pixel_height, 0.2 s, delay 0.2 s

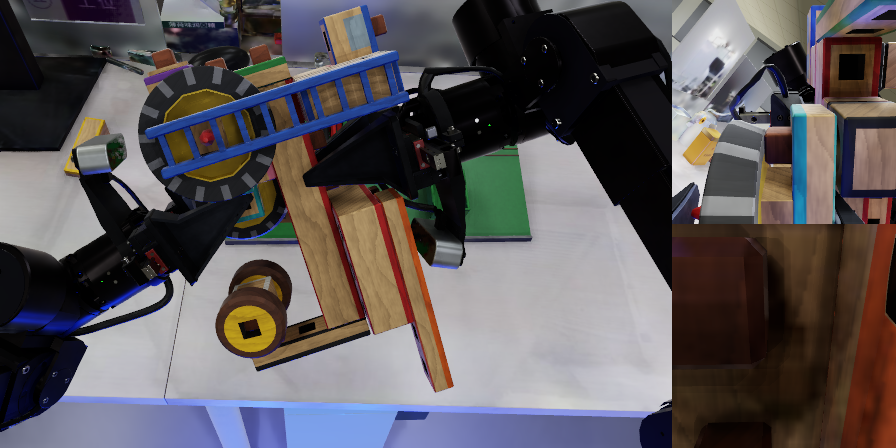R 1 338 287, -94 19 -28, 10 -63 -77, 31. L -63 389 301, 84 -37 40, 10 -62 -78, 61. Camera 701, 4 82 57, 100 -4 0

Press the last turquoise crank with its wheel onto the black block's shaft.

R317169363500500500469 L240193312500500500492
